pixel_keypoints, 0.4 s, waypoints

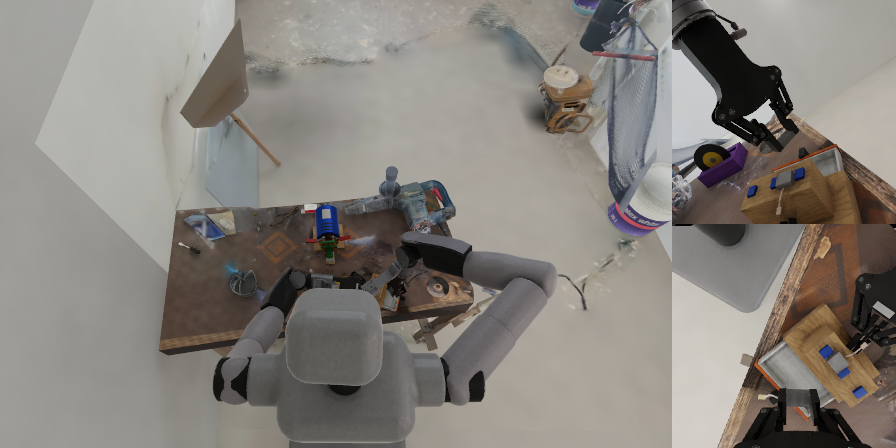R 191 227 1261, -8 57 82, -49 -74 46, 21. L 119 222 1329, 98 11 17, -11 99 2, 0. Camera 1292, -3 -52 -85

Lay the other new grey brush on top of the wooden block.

R552558509552587511543581502 L501588500533596500533588500
